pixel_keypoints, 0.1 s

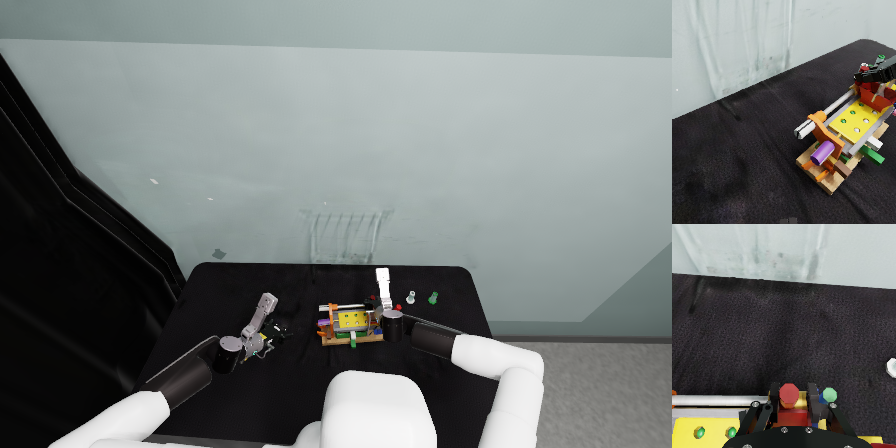R 136 274 1205, -11 -9 99, 99 -5 10, 24. L -171 339 1090, 44 -2 90, 81 43 -39, 0. Camera 1197, 3 -70 -71

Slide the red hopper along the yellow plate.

R547635479534617481543615480 L424672500450657500446652500
